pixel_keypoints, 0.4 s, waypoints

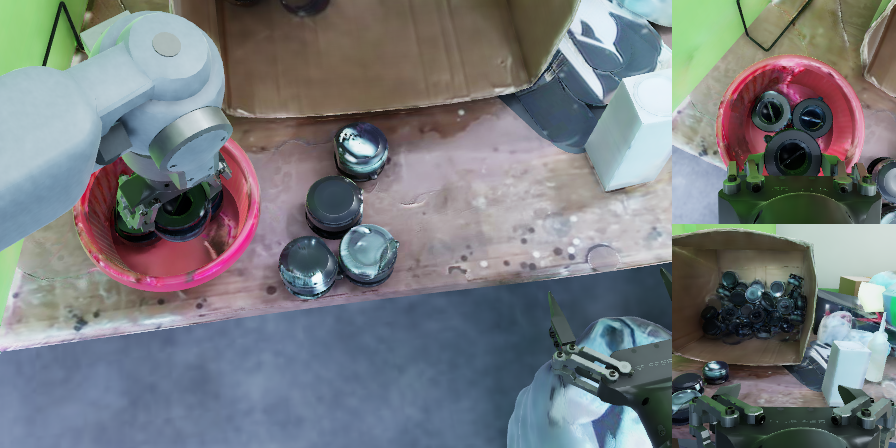R 241 51 878, -21 -73 65, 98 -20 10, 103. L -153 -14 957, -9 29 95, 84 -49 23, 60. Camera 967, 0 -43 -90

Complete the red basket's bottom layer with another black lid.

L334444523372480519314530521
